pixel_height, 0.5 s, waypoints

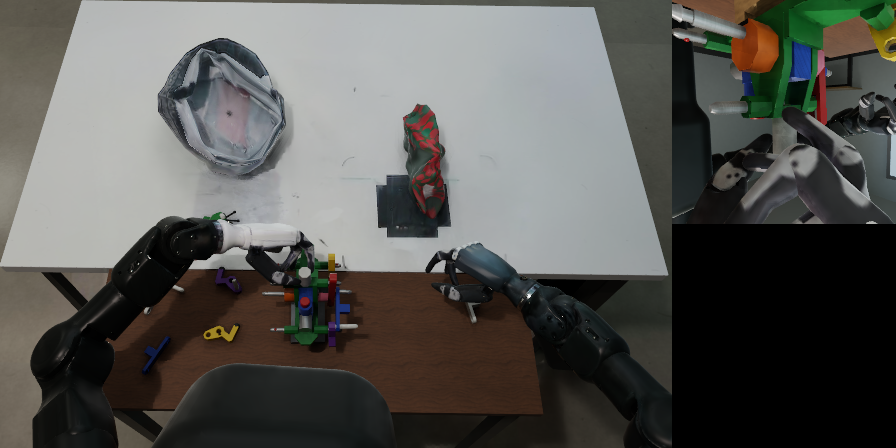R 170 967 433, -94 26 -22, -32 -44 84, 18, tips -74 91 151, -80 133 160, -83 101 130, -110 121 131, -96 103 84. L -47 931 420, 69 27 -67, 70 -1 72, 20, tips 65 100 154, 69 143 159, 74 111 130, 101 133 132, 88 112 84. Camera 1102, 1 87 49, 100 -1 0

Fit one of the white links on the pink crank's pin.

R462294075491506479507t500501500i500499500r500500500 L304276170500501501480t500500500i500499500m500500500
